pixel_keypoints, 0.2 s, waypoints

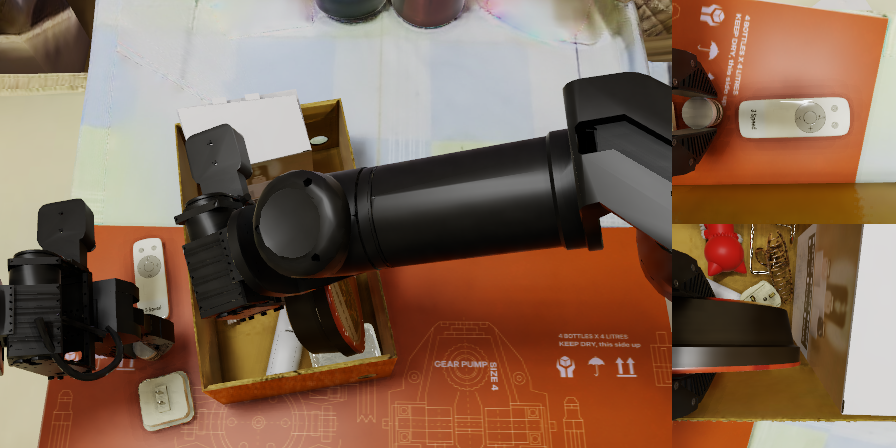R -24 54 792, 23 14 96, 93 -32 -18, 57. L -229 144 828, 8 35 93, 99 -16 -2, 30. Camera 851, -3 -36 -93

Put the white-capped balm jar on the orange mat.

R448560508465579502494565512 L272644501318676501302680501
